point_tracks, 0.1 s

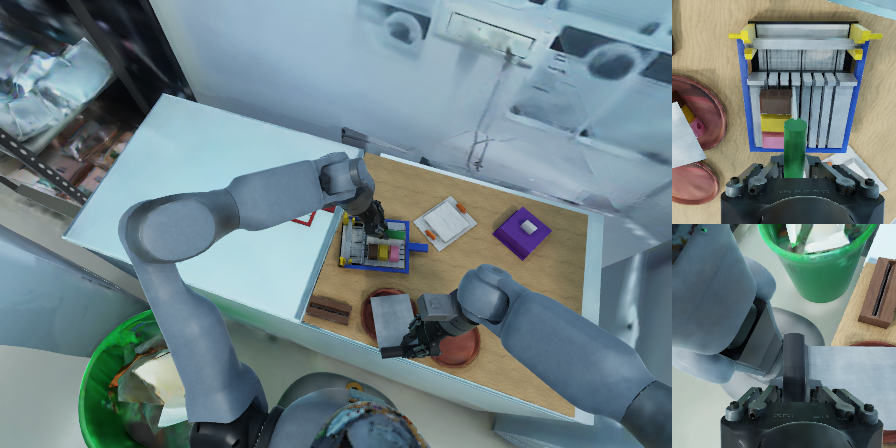R 159 296 861, -36 59 72, -9 -79 60, 24. L 135 28 989, 45 42 78, 10 -90 43, 22. Camera 1068, 0 -42 -91
0: (432.2, 331.1, 0.775)
1: (406.1, 360.5, 0.848)
2: (402.2, 341.6, 0.874)
10: (369.2, 214.4, 0.895)
11: (386.7, 227.2, 0.998)
12: (386.1, 241.5, 0.980)

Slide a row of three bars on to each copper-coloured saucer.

0: (425.8, 322.1, 0.788)
1: (398.1, 343.4, 0.873)
2: (397.0, 335.0, 0.884)
10: (369.2, 214.2, 0.895)
11: (386.5, 230.9, 0.993)
12: (386.2, 237.7, 0.985)
